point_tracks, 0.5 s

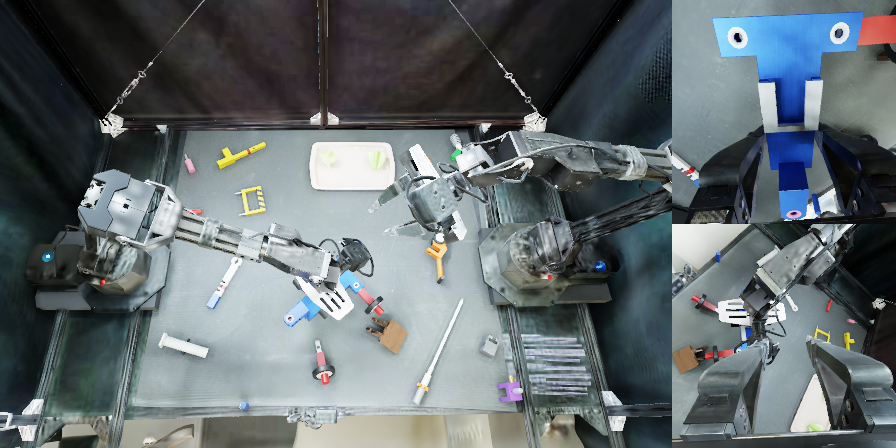R 73 -7 668, -76 40 51, -49 -87 -5, 33. L -41 166 911, -3 41 91, 66 69 -29, 44. Camera 974, 2 -41 -91
0: (450.1, 185.4, 0.608)
1: (390.3, 233.9, 0.670)
2: (374.1, 205.0, 0.667)
10: (316.2, 285.3, 0.802)
11: (326.7, 311.8, 0.902)
12: (307.7, 289.8, 0.920)

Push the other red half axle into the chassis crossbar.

0: (440.3, 198.2, 0.591)
1: (383.9, 250.2, 0.654)
2: (364.1, 222.6, 0.648)
10: (313.6, 283.8, 0.795)
11: (317.9, 303.5, 0.901)
12: (312.8, 295.9, 0.908)
